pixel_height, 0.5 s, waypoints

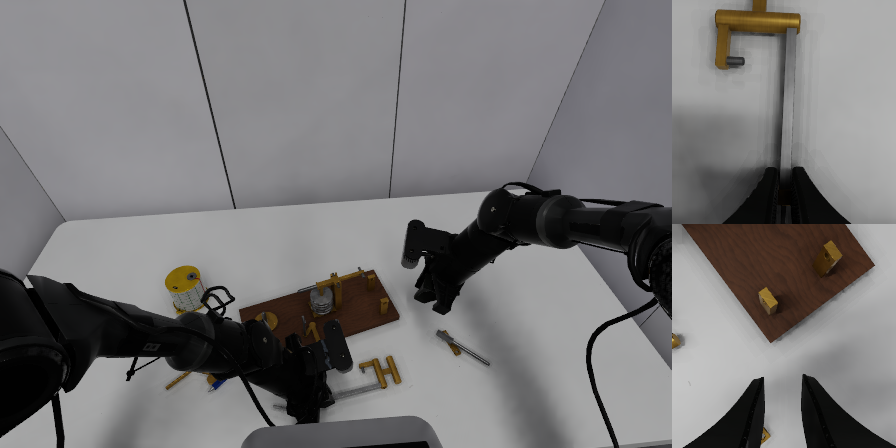R 141 539 404, -35 92 17, 29 -6 95, 19. L -26 619 258, 42 90 11, 26 0 -97, 7. Camera 635, -1 69 73, 100 1 0

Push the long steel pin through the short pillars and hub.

R454322064496539507501 L325398013499500501493
